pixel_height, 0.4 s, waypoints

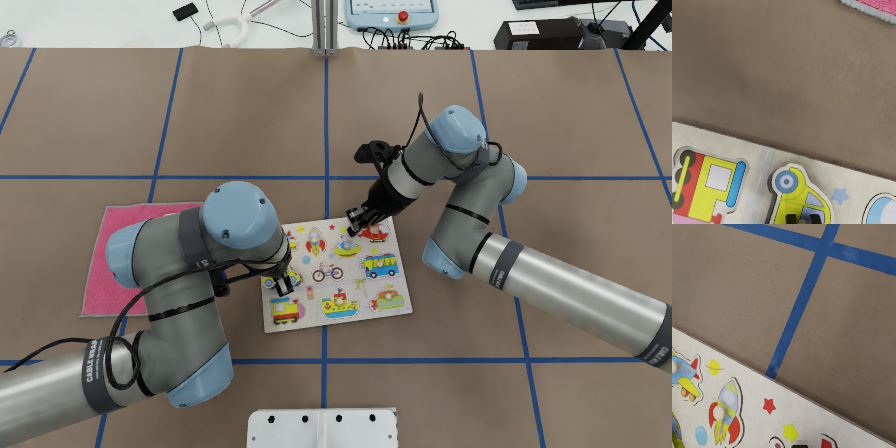R 44 672 235, -47 85 -23, 77 52 37, 0. L -105 660 145, 0 100 0, -40 0 92, 12. Camera 692, 1 94 35, 100 -1 0

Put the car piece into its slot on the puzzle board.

R353231019500500500500 L282271029500500500488
